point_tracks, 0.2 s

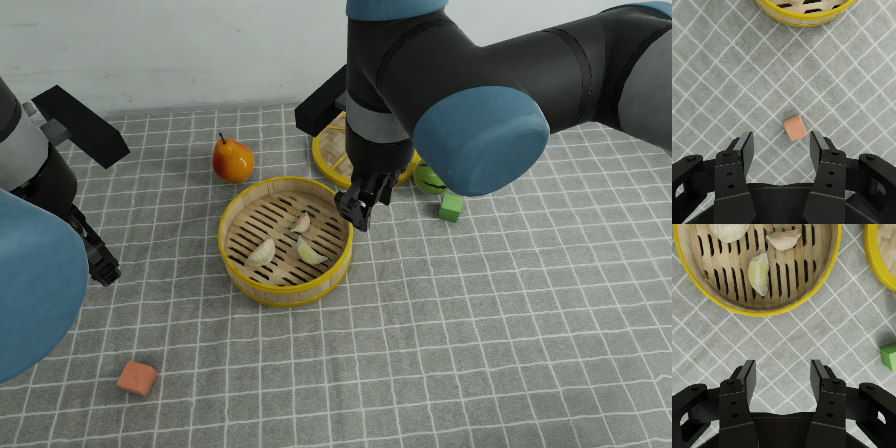R 48 -22 573, 0 55 84, 59 -68 44, 44. L -261 36 474, -1 55 84, 78 53 -34, 45. Camera 669, 0 -55 -83
0: (380.4, 141.1, 0.473)
1: (358.9, 223.3, 0.559)
2: (386.5, 190.7, 0.587)
10: (25.9, 188.7, 0.374)
11: (109.1, 275.4, 0.463)
12: (73.4, 241.5, 0.486)

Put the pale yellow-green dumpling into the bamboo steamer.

done
